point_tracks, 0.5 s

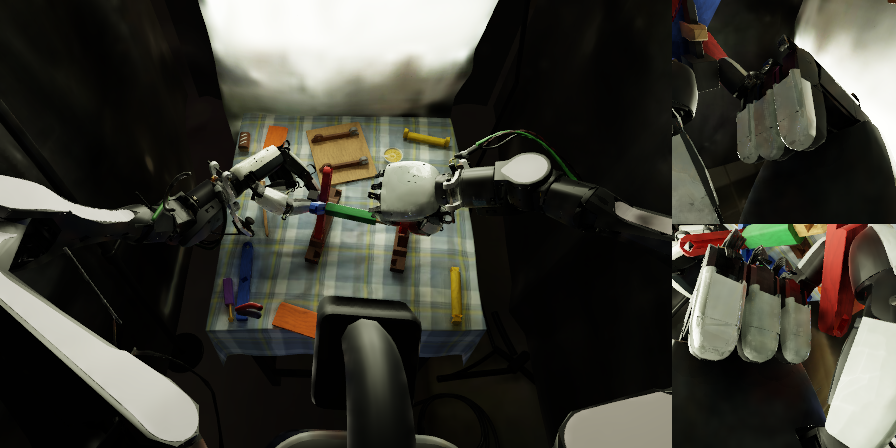R 121 2 763, -15 78 61, 95 29 -14, 12, tips 45 91 65, 45 53 70, 24 75 6, 38 73 -9, 50 73 -26. L -44 -49 789, 96 21 -19, 27 -85 45, 16, tips 39 -93 70, 39 -50 72, 23 -73 11, 38 -73 -4, 48 -73 -18. Camera 755, 1 -50 -86
0: (422.4, 166.8, 0.689)
1: (395.4, 222.3, 0.765)
2: (412.7, 227.5, 0.761)
3: (0.045, 0.091, 0.065)
4: (0.045, 0.053, 0.070)
5: (0.024, 0.075, 0.006)
6: (0.038, 0.073, -0.009)
7: (0.050, 0.073, -0.026)
10: (251.5, 184.9, 0.812)
11: (314.7, 189.3, 0.798)
12: (308.9, 205.5, 0.781)
13: (0.039, -0.093, 0.070)
14: (0.039, -0.050, 0.072)
15: (0.023, -0.073, 0.011)
16: (0.038, -0.073, -0.004)
17: (0.048, -0.073, -0.018)

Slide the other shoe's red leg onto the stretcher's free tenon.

0: (421.3, 168.2, 0.689)
1: (397.6, 225.3, 0.762)
2: (408.5, 228.5, 0.760)
10: (251.6, 185.0, 0.813)
11: (313.5, 192.8, 0.794)
12: (310.3, 201.8, 0.785)
